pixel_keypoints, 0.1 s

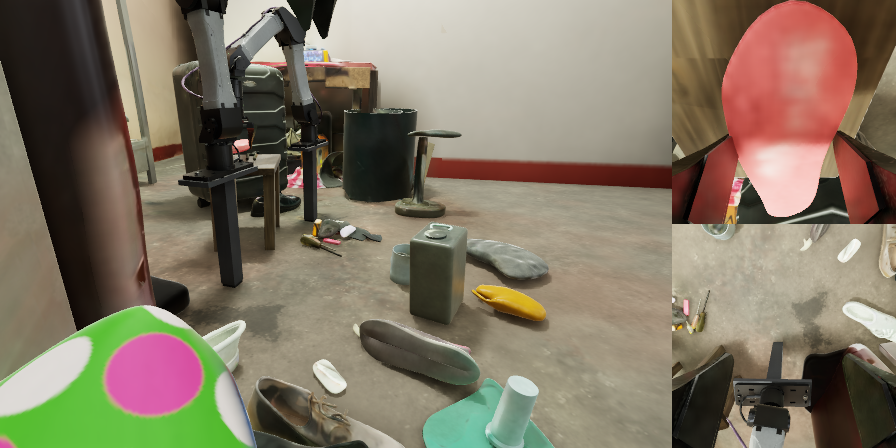R -35 -368 673, 44 88 17, -31 33 -89, 87. L -319 -256 1186, 0 97 25, -99 2 -10, 72. Camera 490, 0 -94 -34

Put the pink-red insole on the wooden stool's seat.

R451123500 L395333497387391493403392491
